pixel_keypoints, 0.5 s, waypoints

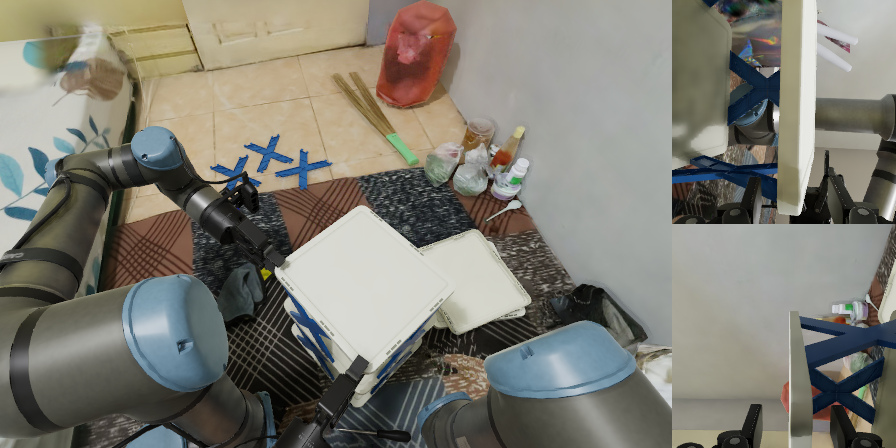R 39 234 571, 60 -65 46, 0 58 81, 48. L -111 81 678, 79 58 -20, 14 -49 -86, 48. Camera 943, 0 -58 -81

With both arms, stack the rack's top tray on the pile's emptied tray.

R478813502525710537524714469 L399509498444560530444566469
